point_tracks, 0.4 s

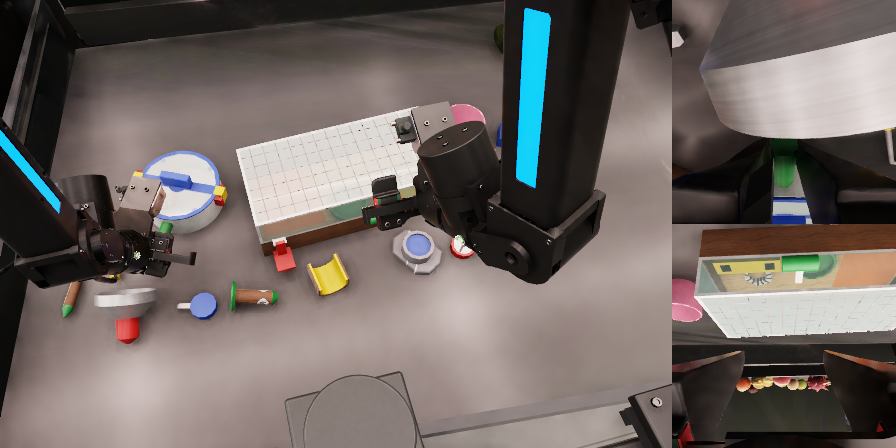R 94 -50 621, -24 -28 93, -96 23 -18, 63. L -271 39 754, 7 2 100, -98 -17 7, 17. Camera 713, 0 -48 -88
0: (455.7, 207.4, 0.509)
1: (441.8, 176.9, 0.628)
2: (380.3, 190.8, 0.613)
10: (117.8, 253.0, 0.634)
11: (146.3, 247.6, 0.755)
12: (169.6, 251.8, 0.753)

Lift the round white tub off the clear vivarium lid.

0: (431.7, 231.9, 0.550)
1: (426.5, 205.9, 0.671)
2: (368.9, 220.4, 0.659)
10: (119.6, 255.7, 0.636)
11: (142.9, 249.2, 0.758)
12: (178.0, 255.6, 0.753)
